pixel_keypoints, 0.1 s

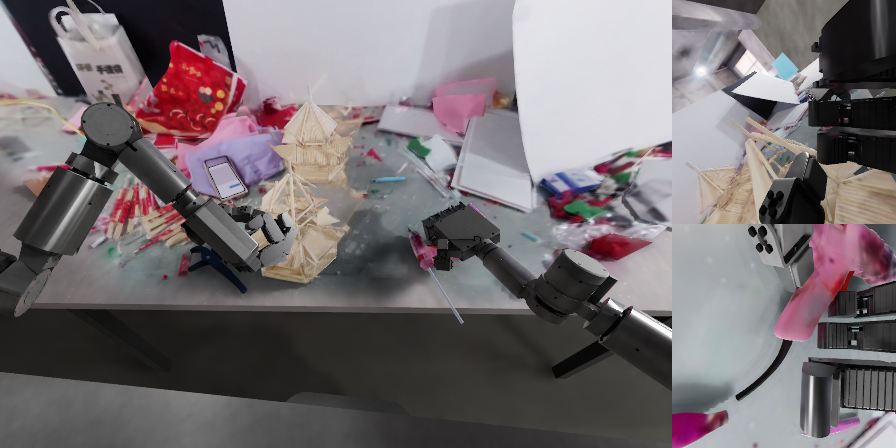R 266 70 800, 1 64 77, -15 76 -63, 23, tips -60 -75 128, -67 -110 133, -36 -112 120, -6 -90 64. L -114 -9 604, 47 -54 70, 81 58 -9, 1, tips -58 99 109, -54 108 107, -27 120 112, -11 105 33. Base. Head 5 50. Camera 679, -1 -64 -77

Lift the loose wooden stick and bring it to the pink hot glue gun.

R619495501605535496605549506t501500500i500500500m500499501r500500500 L396551500444497500437489499t500499501i500500500m500500500r500500500 B500500500 E500500
